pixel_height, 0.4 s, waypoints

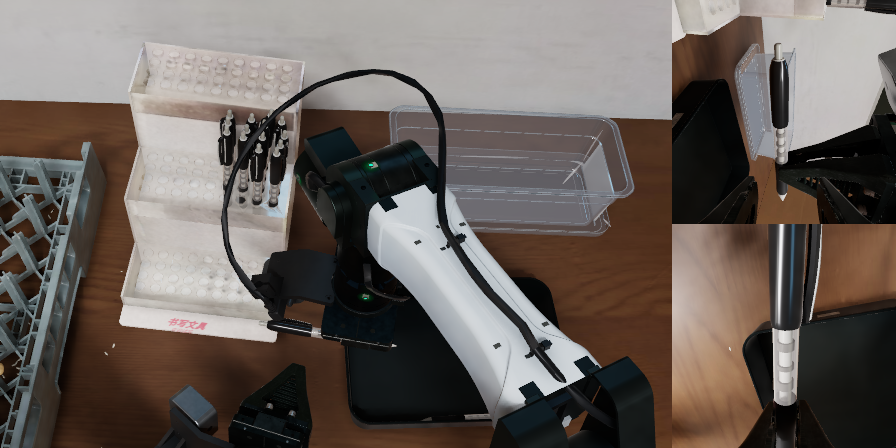R 86 716 327, 2 100 -6, 16 5 99, 9. L 25 711 270, 30 18 94, 0 -98 19, 28. Camera 879, 8 84 54, 100 -9 0

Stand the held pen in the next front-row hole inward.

R347329170503467503491 L295384168499501498499
